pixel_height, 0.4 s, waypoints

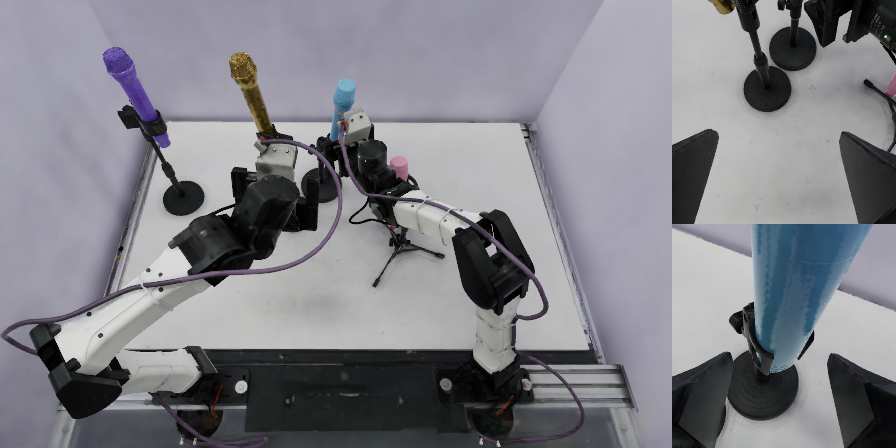R 5 762 665, -44 17 88, 89 -1 45, 73. L -97 645 440, 12 43 89, 99 -1 -13, 92. Camera 960, 0 86 51, 100 0 0

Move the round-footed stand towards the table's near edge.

R335143203504499503499 L285199314
